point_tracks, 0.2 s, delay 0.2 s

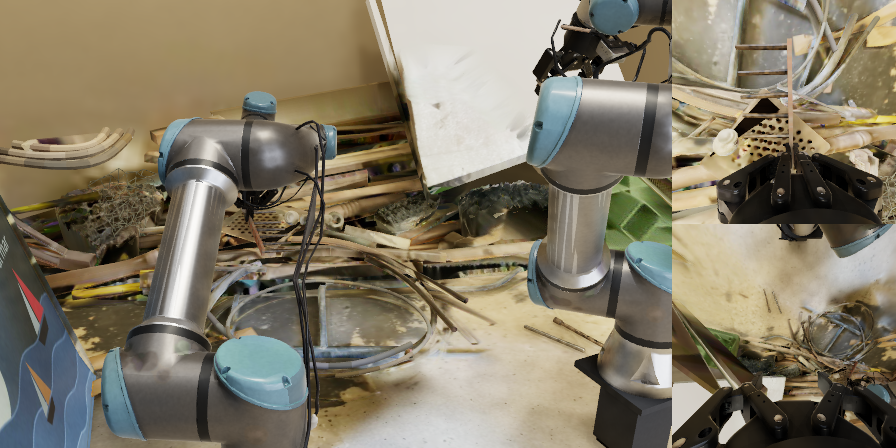R 434 -258 1530, -20 64 74, -91 17 -38, 87. L -213 -21 1906, -15 80 58, -95 5 -31, 6. Camera 938, 0 -92 -40
0: (583.1, 42.7, 1.441)
1: (578.4, 89.8, 1.550)
2: (534.7, 95.4, 1.509)
10: (253.2, 174.2, 1.836)
11: (243.7, 215.6, 1.902)
12: (254.1, 215.0, 1.910)

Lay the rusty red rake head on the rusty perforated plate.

10: (253.0, 176.8, 1.840)
11: (244.8, 218.0, 1.907)
12: (252.8, 217.6, 1.913)
